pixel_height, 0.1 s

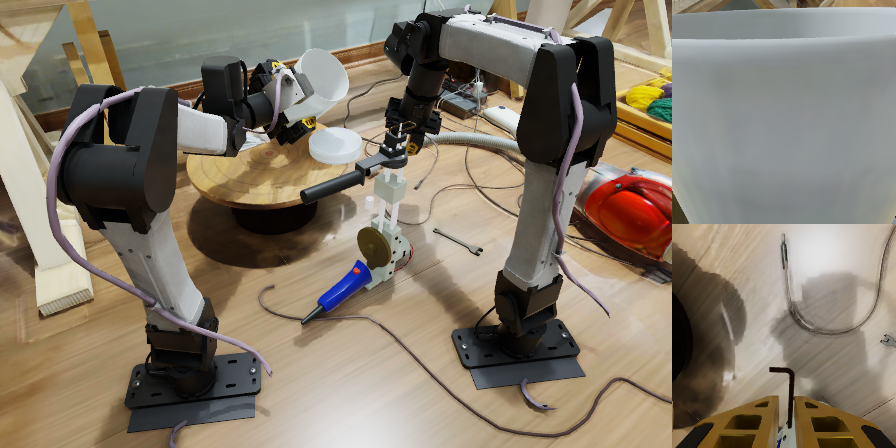R 132 433 703, -13 98 17, 96 17 -24, 6. L -74 353 765, 64 10 76, 49 71 -51, 92. Camera 615, 0 67 74, 100 0 0

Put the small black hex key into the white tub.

R388125230513470506495 L298097263500500500495
